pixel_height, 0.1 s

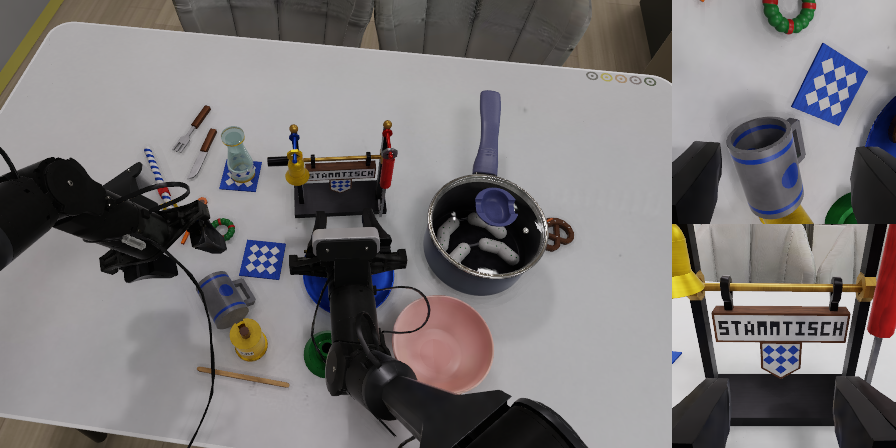R 12 609 354, -6 16 99, 100 0 6, 49. L -193 602 295, 40 91 14, 86 -42 29, 63. Camera 698, 0 87 50, 100 0 0

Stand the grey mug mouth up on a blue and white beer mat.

R344220089 L188271081482494493501
